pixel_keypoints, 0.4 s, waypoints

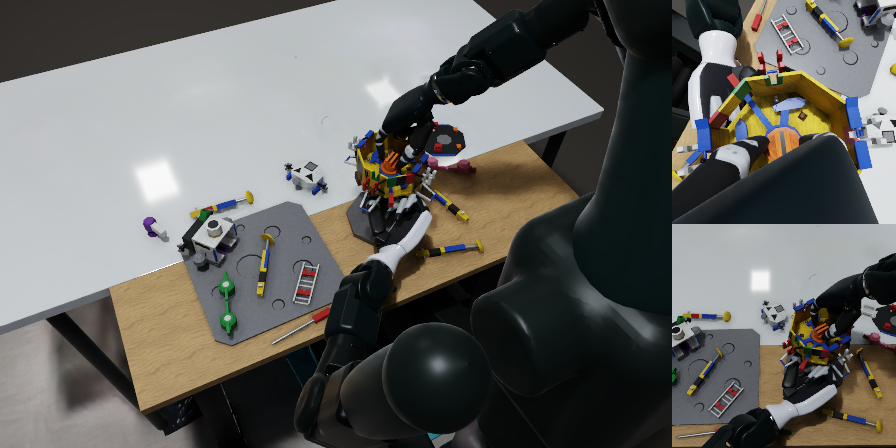R 100 -116 1025, -31 81 50, -76 -53 38, 28, tips -31 58 214, -22 101 208, -28 67 143, -46 80 131, -69 89 130. L 102 -71 1082, -14 -84 52, 95 2 30, 41, tips 6 62 219, 0 122 214, 16 73 153, 34 84 140, 58 94 142. Camera 901, 0 -63 -78

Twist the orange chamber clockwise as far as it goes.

R577318501558410505549403495t499507498i499494498 L563524500557447494546446505t500499500i500500500
